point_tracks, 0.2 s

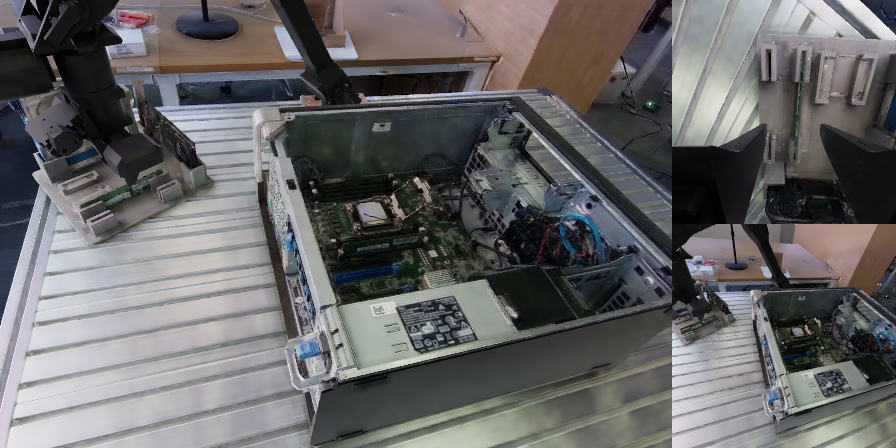R -324 -82 618, -12 67 73, -73 -56 39, 49. Camera 504, 11 -68 -72
0: (96.6, 98.3, 0.530)
1: (133.4, 181.5, 0.604)
2: (109.2, 158.3, 0.631)

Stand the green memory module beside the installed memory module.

0: (91.8, 101.0, 0.541)
1: (129.2, 182.6, 0.615)
2: (106.4, 158.8, 0.644)
